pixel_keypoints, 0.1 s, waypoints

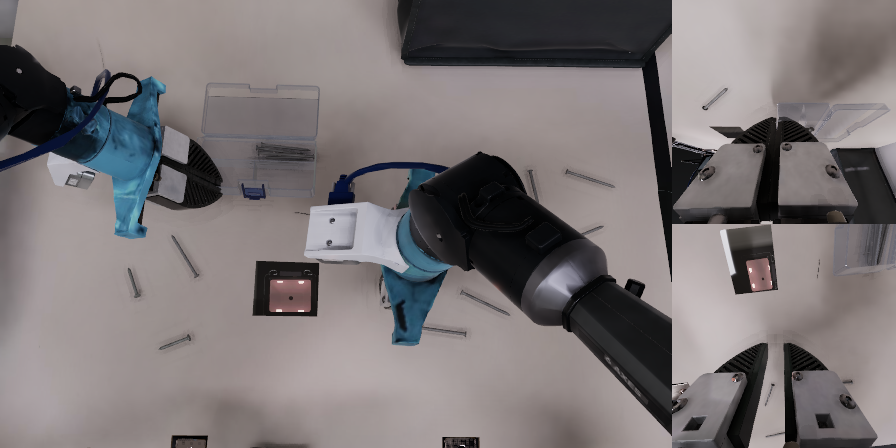R 60 47 666, -13 24 96, 12 -96 26, 20. L -141 -42 704, 53 26 80, 4 -96 28, 2. Camera 692, -1 -27 -96

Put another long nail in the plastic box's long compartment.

R603561488576625490580563492 L286387501374434500372456501
